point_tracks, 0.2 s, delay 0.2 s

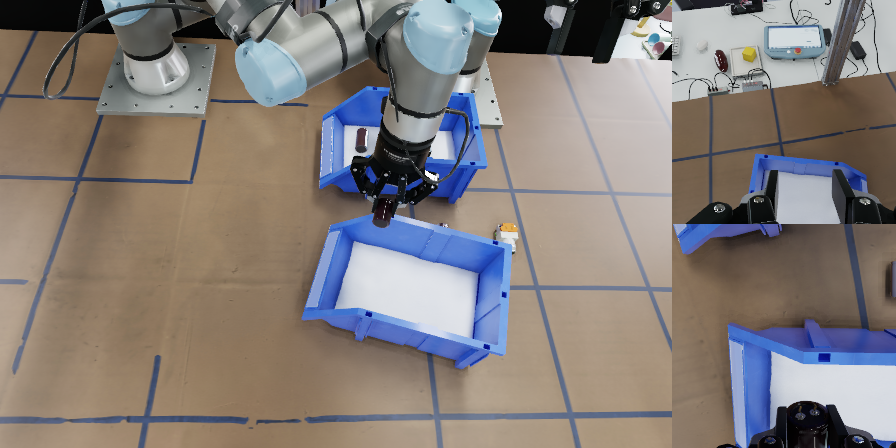R 81 -30 721, -10 60 79, 97 23 -4, 29. L 223 -162 395, -17 92 34, -98 -19 1, 41. Camera 805, 7 -50 -87
0: (400.5, 153.6, 0.626)
1: (370.2, 202.9, 0.722)
2: (398.9, 209.5, 0.720)
10: (634.7, -110.0, 0.354)
11: (548.1, 40.3, 0.395)
12: (613.8, 52.6, 0.395)

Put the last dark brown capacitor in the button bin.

0: (381.4, 71.9, 0.710)
1: (365.8, 128.6, 0.805)
2: (376.7, 129.6, 0.806)
10: (634.6, -109.8, 0.354)
11: (548.1, 40.4, 0.395)
12: (613.8, 52.7, 0.395)
